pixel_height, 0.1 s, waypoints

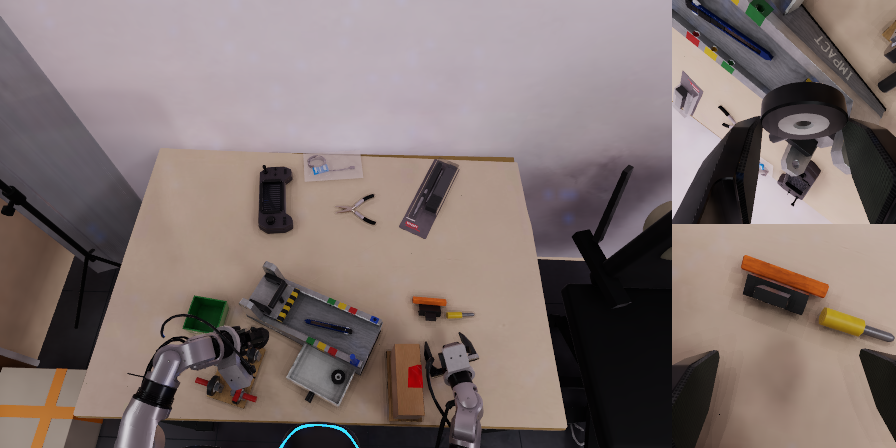R 260 1058 255, -13 41 90, 96 -17 22, 82. L -178 928 234, 46 81 37, -83 54 -13, 45. Camera 1099, 0 88 48, 100 1 0

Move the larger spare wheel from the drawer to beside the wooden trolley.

L239321189494471471455
